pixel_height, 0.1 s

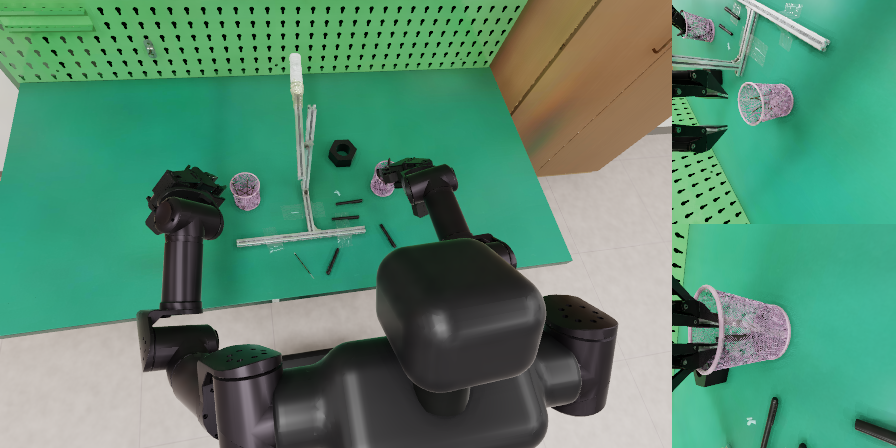R 287 1061 692, -31 79 54, -87 0 -49, 17. L -217 949 540, 30 79 54, -75 -16 64, 29. Camera 1154, 10 90 42, 99 -11 0

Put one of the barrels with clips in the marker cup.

R386170099500500500499 L216185205500500500501
